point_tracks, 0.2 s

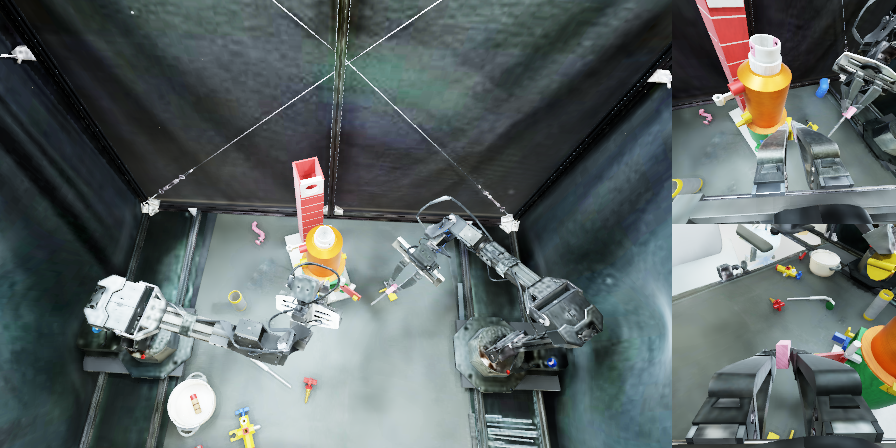R 144 160 1043, -66 73 17, -71 -68 19, 9. L -28 144 991, 37 -52 77, 93 25 -28, 3. Camera 1226, 4 -44 -90
0: (426.5, 253.2, 1.022)
1: (397.4, 291.6, 1.040)
2: (389.0, 283.4, 1.045)
10: (302.4, 319.1, 0.898)
11: (328.8, 285.7, 0.987)
12: (319.8, 282.9, 0.994)

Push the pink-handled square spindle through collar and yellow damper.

0: (422.1, 246.1, 1.020)
1: (388.2, 281.3, 1.018)
2: (382.7, 275.1, 1.022)
10: (302.5, 319.1, 0.898)
11: (328.2, 285.5, 0.988)
12: (320.5, 283.1, 0.993)
